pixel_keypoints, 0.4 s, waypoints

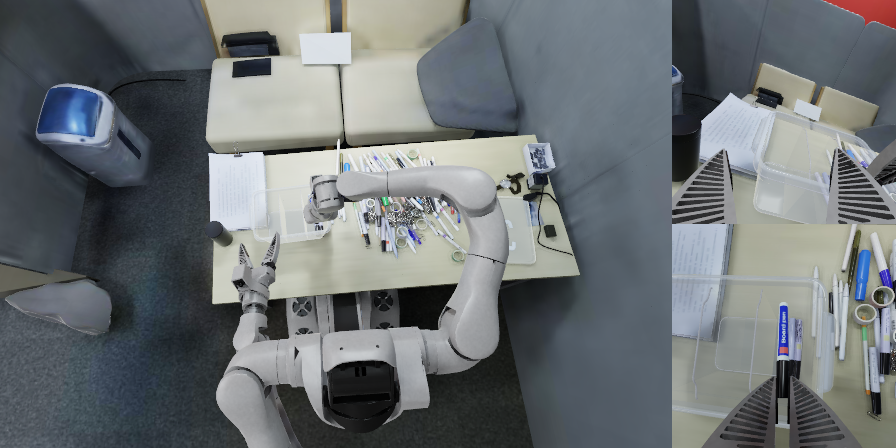R -68 -17 1173, -14 18 97, 97 -16 17, 13. L -248 56 1108, -8 -76 65, 93 -30 -23, 119. Camera 1272, -1 -32 -95

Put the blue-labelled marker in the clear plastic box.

R482486538476501533482500531 L422572500442517501407533499
